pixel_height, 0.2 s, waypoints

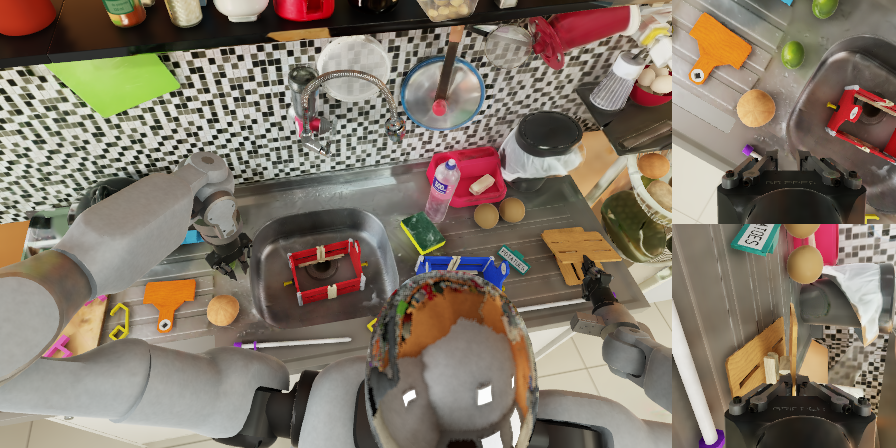R 644 975 530, 14 31 94, 4 -95 31, 5. L -208 824 410, 0 100 0, 77 0 64, 22. Camera 1127, 0 84 55, 100 0 0

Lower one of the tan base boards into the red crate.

R585258155500500500495 L239274302500500500501
